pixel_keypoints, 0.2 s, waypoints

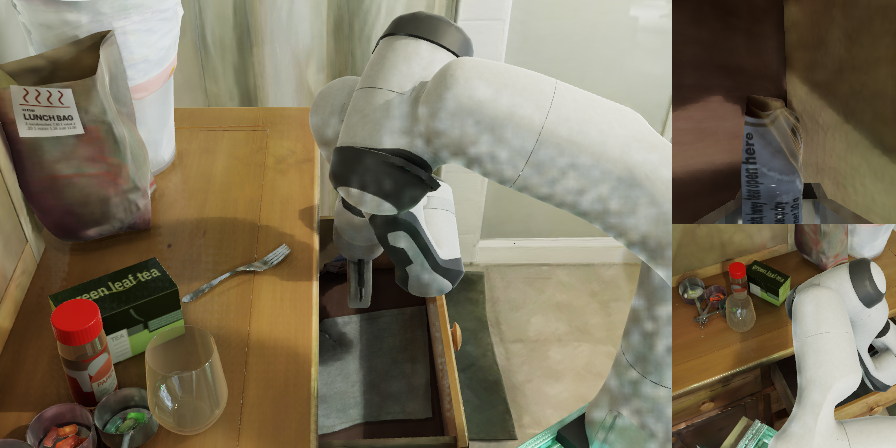R 35 59 1444, -3 35 93, 0 -93 35, 13. Camera 757, 0 -79 -61

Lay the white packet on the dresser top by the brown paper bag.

R536502473530551476530527474
